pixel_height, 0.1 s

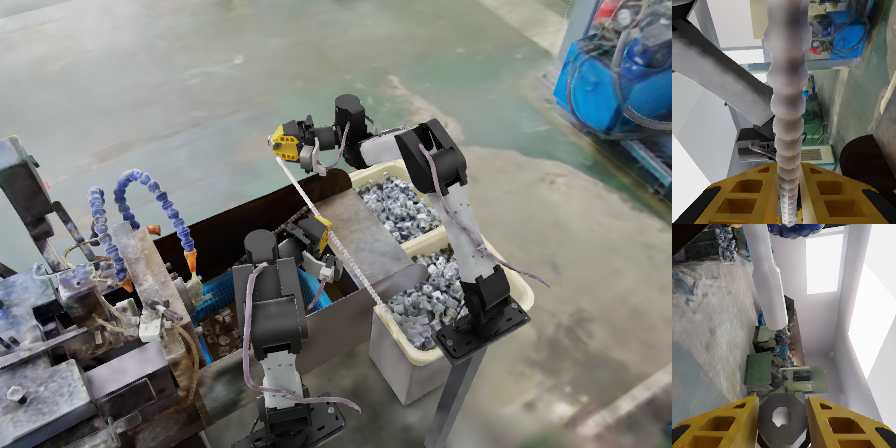R -131 908 994, -98 1 -18, -3 -99 10, 26. L -16 908 745, 69 3 72, -4 100 0, 10. Camera 1105, 0 77 64, 100 -1 0

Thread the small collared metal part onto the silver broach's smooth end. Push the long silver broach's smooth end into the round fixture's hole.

R274145199507501502474 L326227197500500500490
